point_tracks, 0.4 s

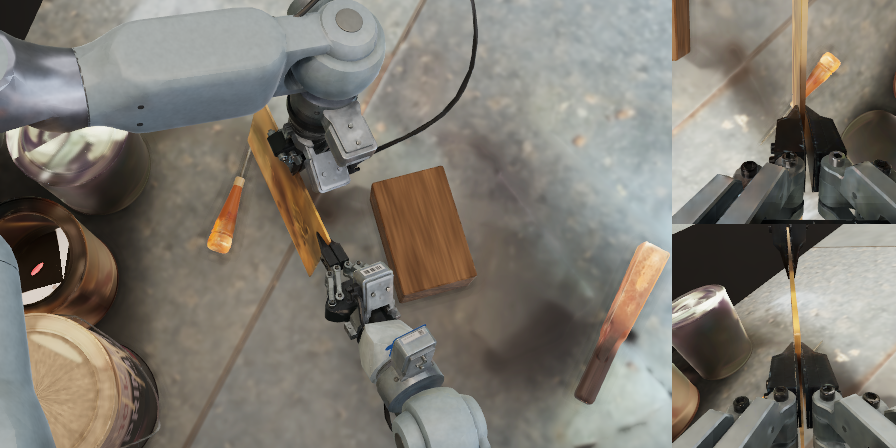R -19 18 1089, -45 -73 51, 89 -33 32, 3. L -54 -70 1095, -18 35 92, -89 34 -31, 3. Camera 1329, 0 -25 -97
0: (365.3, 309.9, 1.027)
1: (313.7, 240.7, 1.085)
2: (329.6, 234.7, 1.093)
10: (308.6, 129.2, 0.985)
11: (286.4, 173.3, 1.092)
12: (302.4, 167.7, 1.099)

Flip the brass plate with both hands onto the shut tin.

0: (360.3, 305.8, 1.032)
1: (307.1, 237.8, 1.088)
2: (320.6, 232.7, 1.095)
10: (303.3, 125.2, 0.992)
11: (275.5, 170.5, 1.095)
12: (289.0, 165.9, 1.103)
